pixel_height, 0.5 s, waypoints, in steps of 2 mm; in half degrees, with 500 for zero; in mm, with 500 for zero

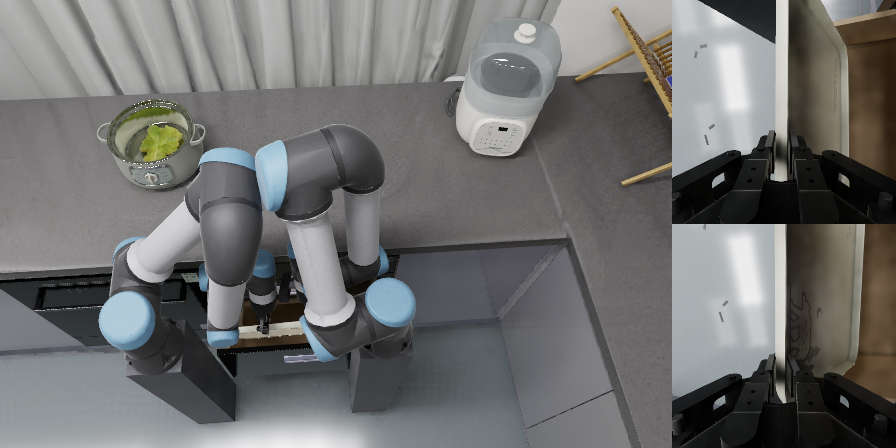R -60 1376 484, 9 93 -36, 6 36 93, 10. L -210 1413 479, -5 96 -28, 4 28 96, 11. Camera 1917, 0 86 51, 100 0 0

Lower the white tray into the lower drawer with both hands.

R315322268500499500490 L266328250500500500490
